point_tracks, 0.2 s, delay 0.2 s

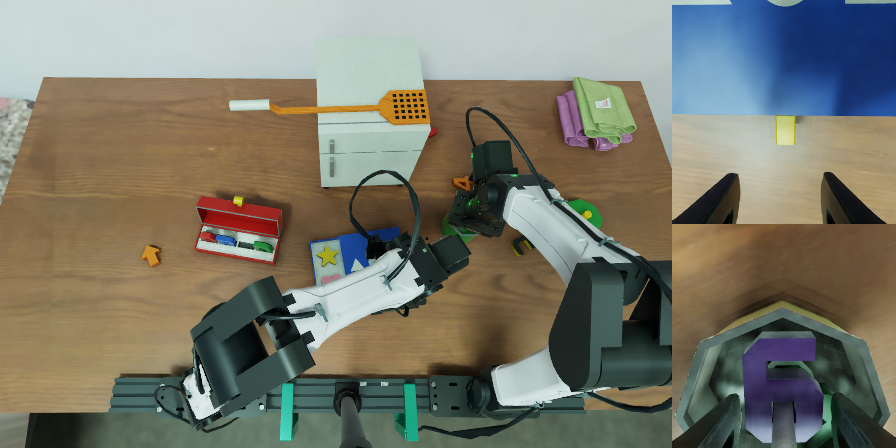R 280 -8 789, 9 16 98, 93 34 -14, 42. L 98 145 720, -4 35 93, 99 -12 9, 39. Camera 794, 1 -34 -94
0: (484.3, 209.5, 0.671)
1: (452.9, 215.6, 0.793)
2: (481.1, 225.4, 0.785)
10: (398.0, 286.1, 0.608)
11: (400.8, 296.0, 0.722)
12: (371.1, 300.3, 0.717)

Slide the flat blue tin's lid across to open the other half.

0: (496.4, 196.9, 0.622)
1: (461.0, 204.4, 0.745)
2: (490.9, 214.9, 0.737)
10: (394.9, 288.9, 0.642)
11: (397.9, 298.0, 0.757)
12: (369.2, 302.7, 0.751)
